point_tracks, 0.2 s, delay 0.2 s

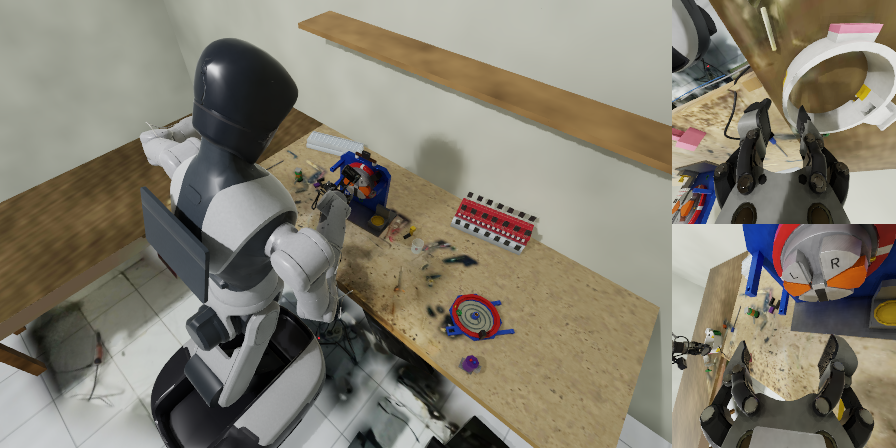R 8 -134 1333, 6 -33 94, 77 61 17, 100. L -576 -271 1632, 0 64 77, -43 -69 58, 32. Camera 1164, 0 -63 -77
0: (336.1, 198.6, 1.220)
1: (326.5, 181.4, 1.323)
2: (349.3, 200.1, 1.343)
10: (212.3, 149.3, 1.540)
11: (218.0, 166.0, 1.647)
12: (220.4, 172.3, 1.617)

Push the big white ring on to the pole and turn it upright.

0: (336.3, 198.6, 1.220)
1: (326.5, 181.4, 1.323)
2: (349.5, 200.2, 1.343)
10: (212.9, 151.4, 1.550)
11: (218.4, 167.8, 1.657)
12: (220.8, 174.1, 1.627)
